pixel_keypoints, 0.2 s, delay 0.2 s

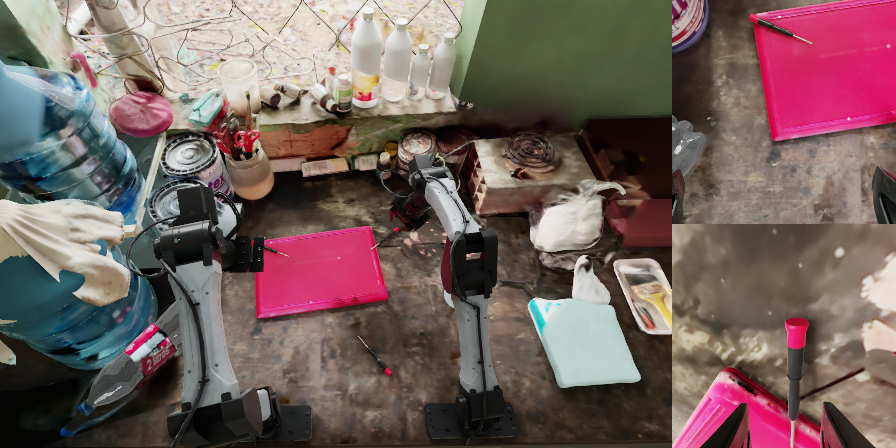R 181 -1 1107, -30 44 85, 64 75 -16, 36. L -208 69 778, 3 16 99, 100 -1 -3, 98. Camera 984, -3 -57 -82

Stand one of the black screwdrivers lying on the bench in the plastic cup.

R580472511554490510568514507 L380542500
